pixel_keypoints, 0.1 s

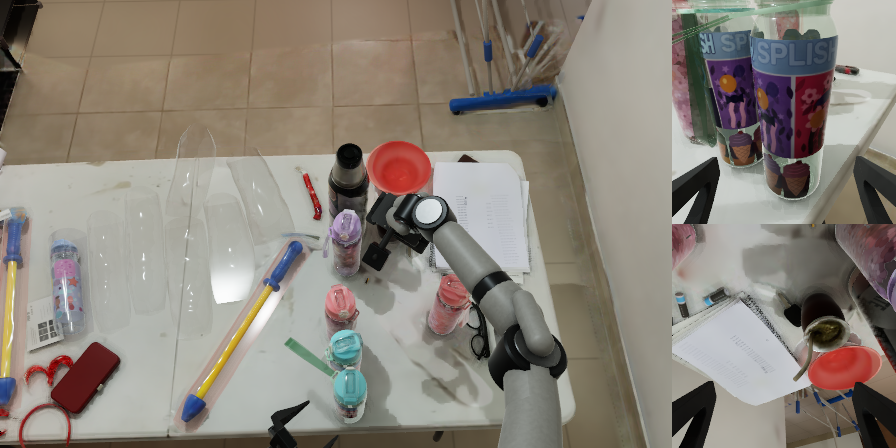R 138 12 1243, 14 24 96, -82 -52 25, 85. L -34 401 1219, 75 -55 37, 66 66 -36, 87. Camera 1354, -1 -48 -88

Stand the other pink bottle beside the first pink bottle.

R599502486619556482574510487 L437853500502828499466763501
